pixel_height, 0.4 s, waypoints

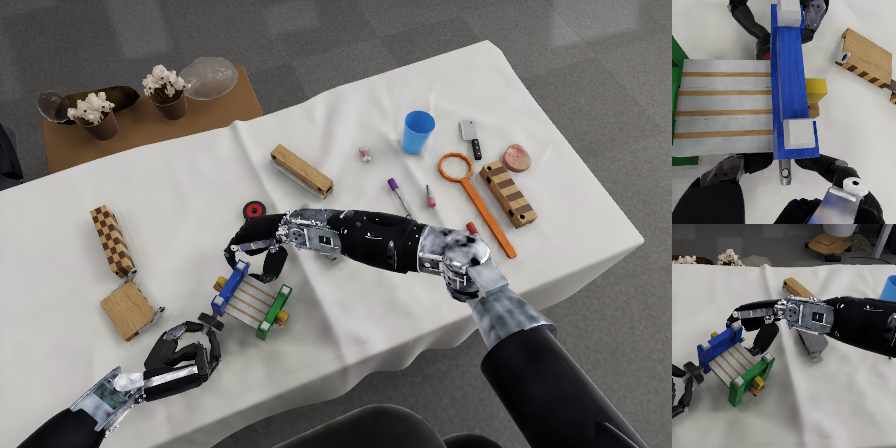R -161 728 267, -51 77 -37, -82 -32 47, 17, tips 27 22 142, 16 61 140, 2 26 75, -14 30 76, -32 34 79. L -211 726 166, 38 33 86, 87 18 -45, 13, tips -15 30 139, -5 67 135, 6 33 70, 22 35 69, 39 39 69. Camera 764, 1 89 45, 100 -1 0

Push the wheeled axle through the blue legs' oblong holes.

R242274036500500500483t500500500i500500500 L211325037501500503487t500499500i500500500r500500500
